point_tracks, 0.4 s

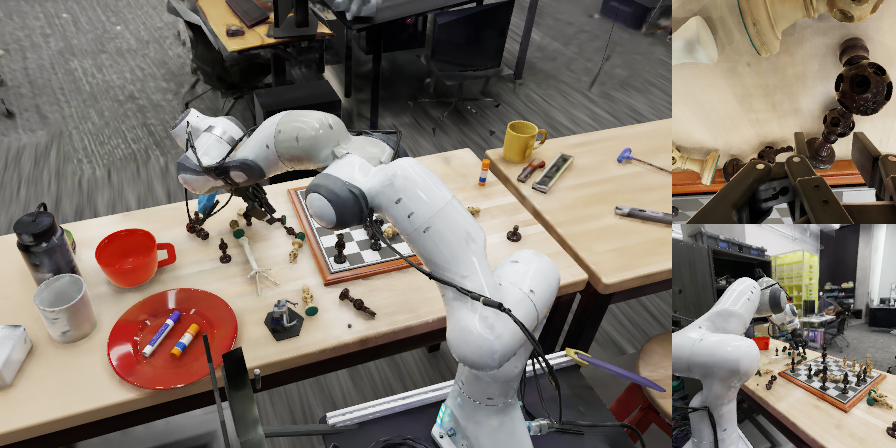R -167 -22 1481, 52 63 58, -12 -62 78, 38. Camera 965, 0 -77 -64
0: (242.2, 184.3, 1.411)
1: (271.3, 222.4, 1.458)
2: (270.5, 208.7, 1.503)

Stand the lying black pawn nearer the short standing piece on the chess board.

0: (241.2, 188.1, 1.423)
1: (270.8, 224.7, 1.473)
2: (269.7, 210.6, 1.516)
